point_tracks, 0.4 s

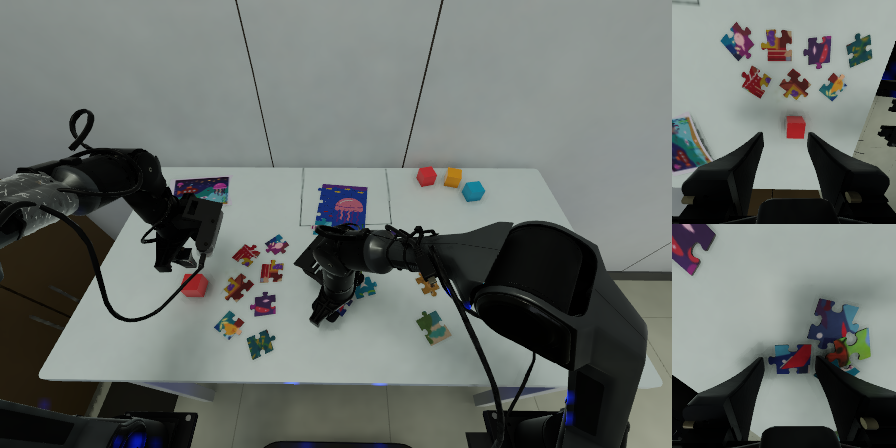R 5 168 621, 1 59 81, 57 -67 48, 66. L -284 53 575, 1 61 79, 2 79 -61, 56. Camera 617, -1 -60 -80
0: (338.1, 277.3, 0.524)
1: (326.9, 317.8, 0.601)
2: (349.4, 286.3, 0.642)
10: (165.5, 211.9, 0.479)
11: (188.9, 267.0, 0.552)
12: (199.5, 234.7, 0.598)

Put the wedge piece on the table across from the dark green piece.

0: (338.0, 278.6, 0.530)
1: (326.8, 318.7, 0.606)
2: (349.1, 287.6, 0.647)
10: (165.6, 212.0, 0.479)
11: (189.0, 267.1, 0.552)
12: (199.6, 234.8, 0.598)
